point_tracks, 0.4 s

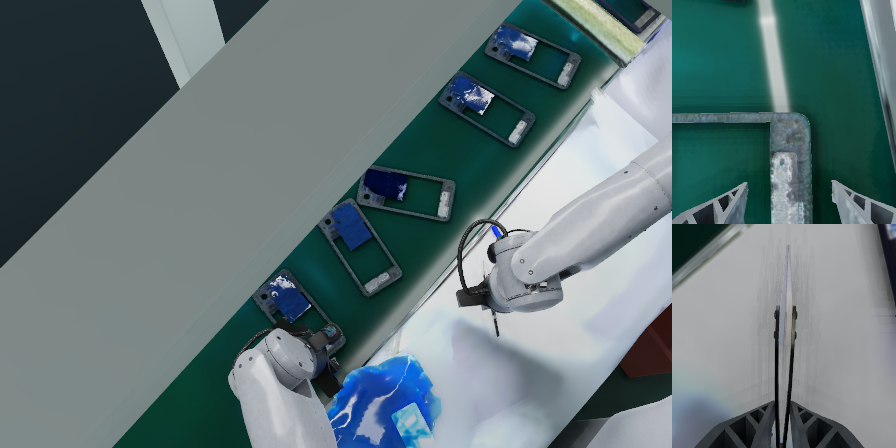R 255 126 1360, 0 25 97, 99 -16 4, 6. L -24 211 1371, 26 2 97, 65 74 -19, 40. Camera 1390, 0 -25 -97
0: (507.4, 288.3, 1.244)
1: (484.8, 302.7, 1.360)
2: (500.5, 300.1, 1.361)
10: (299.1, 362.5, 1.255)
11: (333.1, 366.6, 1.365)
12: (309.5, 338.4, 1.376)

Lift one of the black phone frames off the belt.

0: (518.5, 267.0, 1.243)
1: (496.9, 283.6, 1.358)
2: (508.4, 280.0, 1.360)
10: (304.1, 360.6, 1.275)
11: (336.3, 363.6, 1.385)
12: (315.2, 338.3, 1.396)
